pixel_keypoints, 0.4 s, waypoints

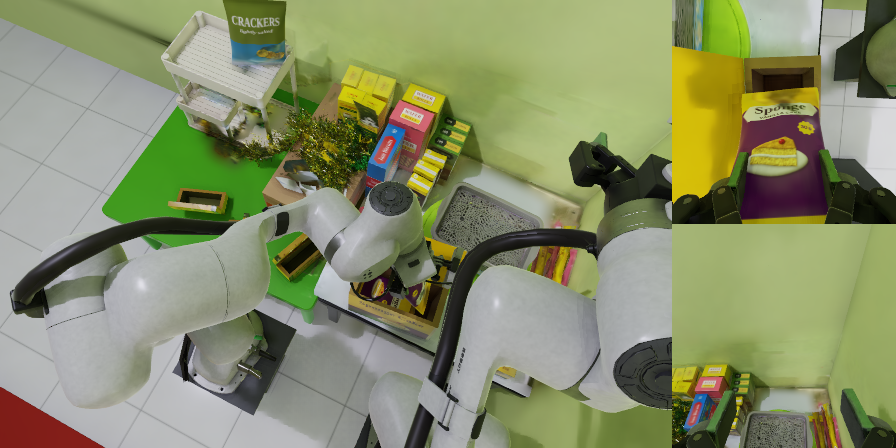R 379 -90 577, 39 -59 70, 90 40 -16, 91. L 159 117 1009, 22 46 86, -35 86 -37, 65. Camera 1239, 0 -39 -92

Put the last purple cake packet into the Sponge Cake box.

R805475500754370500842419500 L564553519564606520574560516
